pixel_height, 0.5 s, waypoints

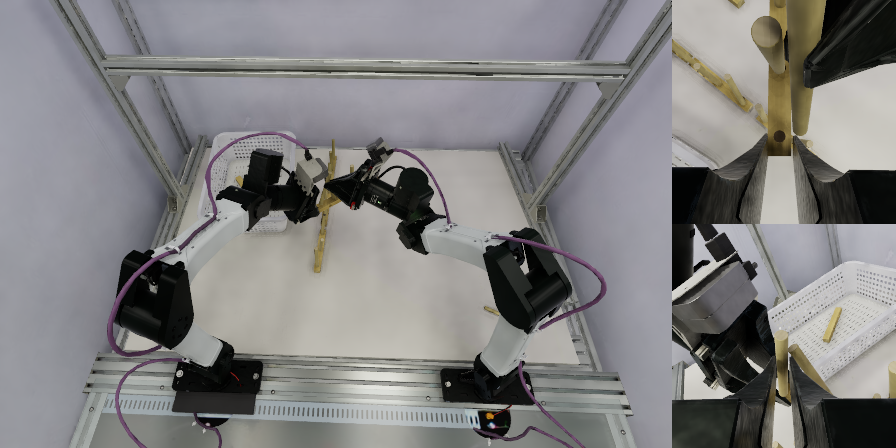R -21 653 555, -86 -12 49, 43 35 83, 8. L -62 736 548, 70 56 44, 54 0 -84, 18. Camera 928, -1 83 56, 100 1 0

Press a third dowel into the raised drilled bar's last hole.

R326185266495514498492 L315209191500500500482
